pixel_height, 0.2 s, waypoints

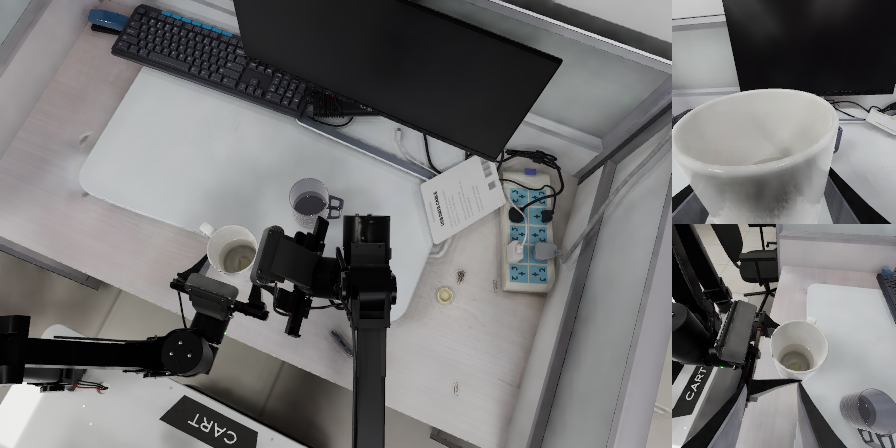R -96 822 166, -80 57 20, 25 2 97, 41. L -165 931 211, 32 1 95, 95 3 -32, 80. Camera 1147, 0 96 28, 100 0 0

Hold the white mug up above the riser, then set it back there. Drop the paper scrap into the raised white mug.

R284279331501504502502 L229238233502504490459
